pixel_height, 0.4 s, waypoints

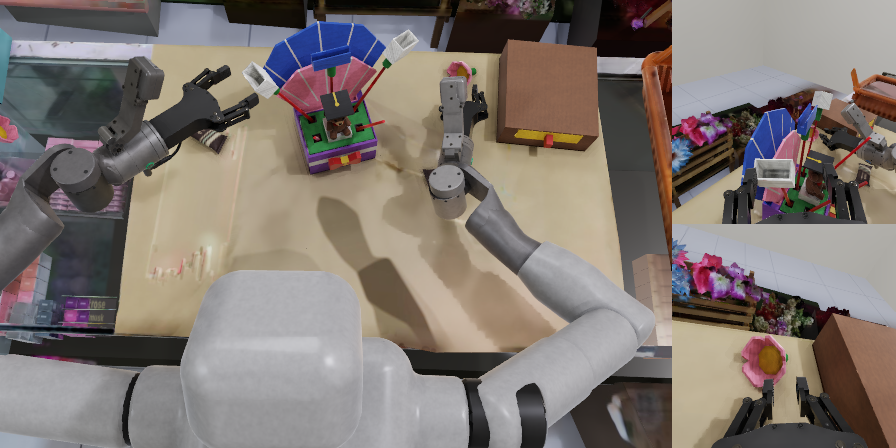R 247 994 589, 25 28 93, 93 -35 -14, 21. L -152 755 456, 76 13 64, 65 -13 -75, 63. Camera 1040, -1 95 31, 100 1 0

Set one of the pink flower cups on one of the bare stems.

R469077040501501499499 L237087285500500500501
